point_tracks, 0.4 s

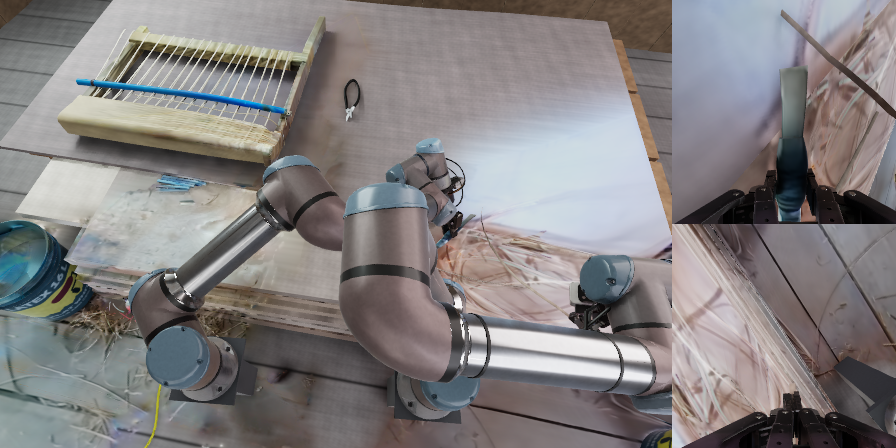R 533 209 792, -6 42 91, -70 63 -34, 2. L 379 27 1190, 33 84 43, 43 26 -86, 31. Camera 1107, 1 -47 -88
0: (618.4, 306.9, 0.684)
1: (578.6, 314.7, 0.796)
2: (573.9, 322.0, 0.789)
10: (442.4, 200.9, 1.139)
11: (455.4, 234.5, 1.168)
12: (444.5, 230.1, 1.212)

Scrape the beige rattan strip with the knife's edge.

0: (620.8, 299.6, 0.681)
1: (578.8, 307.9, 0.794)
2: (574.7, 314.4, 0.787)
10: (442.8, 199.9, 1.133)
11: (452.4, 232.3, 1.175)
12: (448.2, 230.6, 1.192)
